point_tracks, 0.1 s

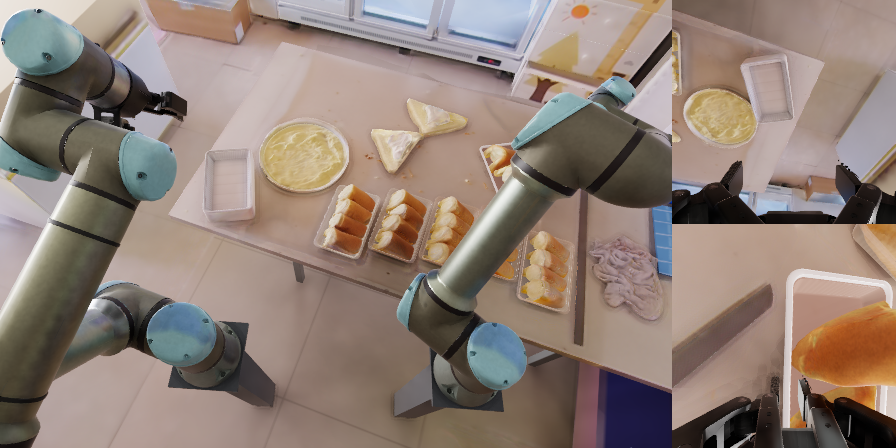R 580 -170 1225, -34 50 80, -93 -5 -37, 21. L -344 -212 783, 1 0 100, -100 -5 1, 88. Camera 1012, 1 -48 -88
0: (559.2, 141.5, 1.129)
1: (533.1, 168.4, 1.232)
2: (523.0, 167.0, 1.217)
10: (124.8, 94.1, 0.663)
11: (130.2, 112.7, 0.784)
12: (185.6, 115.3, 0.782)

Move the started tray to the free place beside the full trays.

0: (558.2, 142.3, 1.131)
1: (529.7, 168.8, 1.230)
2: (524.7, 168.1, 1.223)
